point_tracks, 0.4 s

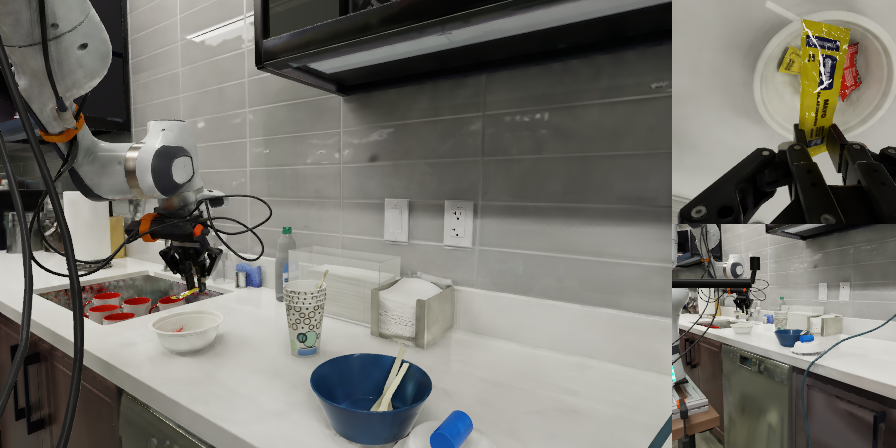R -300 134 840, 4 94 34, -98 -2 18, 23. Camera 344, 0 -100 -9
0: (187.6, 234.1, 0.799)
1: (206.2, 286.5, 0.836)
2: (187.9, 285.4, 0.844)

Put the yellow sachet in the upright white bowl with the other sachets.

0: (185.7, 257.2, 0.833)
1: (198.9, 306.2, 0.872)
2: (190.6, 305.6, 0.876)
